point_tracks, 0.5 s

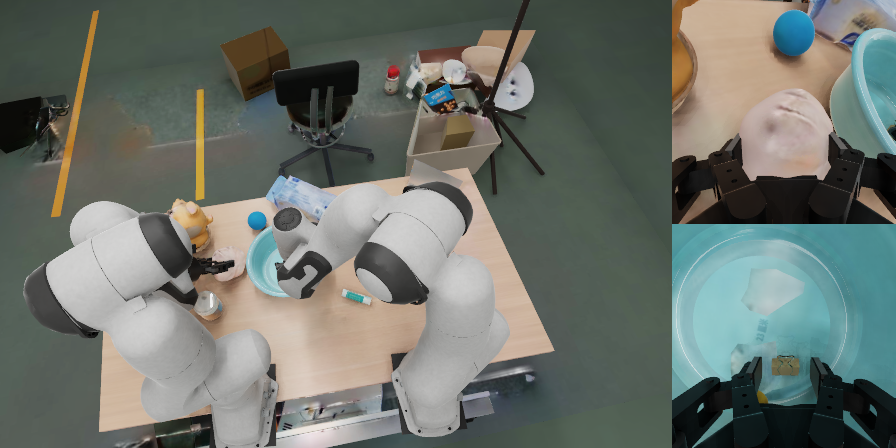R -110 142 1219, 1 47 88, 94 -31 15, 45. L -349 117 1208, 53 -9 85, 85 7 -52, 68. Camera 1179, -1 -47 -89
0: (296.4, 254.4, 1.113)
1: (290.4, 273.4, 1.214)
2: (310.3, 266.5, 1.224)
10: (189.0, 269.3, 1.107)
11: (232.3, 263.9, 1.186)
12: (212.2, 260.5, 1.231)

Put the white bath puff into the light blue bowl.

0: (294.7, 244.1, 1.057)
1: (287.9, 265.2, 1.157)
2: (309.6, 257.8, 1.168)
10: (178.6, 259.2, 1.042)
11: (220.2, 253.4, 1.130)
12: (208.8, 251.6, 1.155)
